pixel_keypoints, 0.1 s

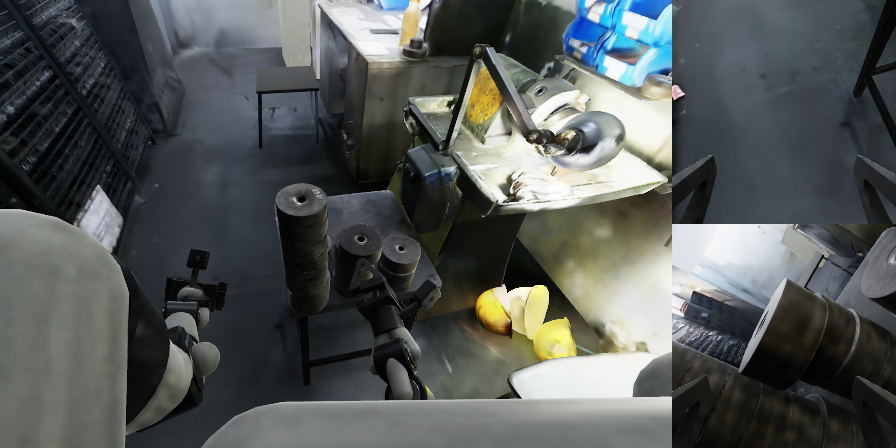R 70 103 675, -19 -69 70, 44 58 69, 88. L -345 163 857, -15 -5 99, 98 15 16, 89. Base. Camera 723, 4 -72 -69

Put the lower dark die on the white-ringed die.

R552655498514564507552588492 L354613500
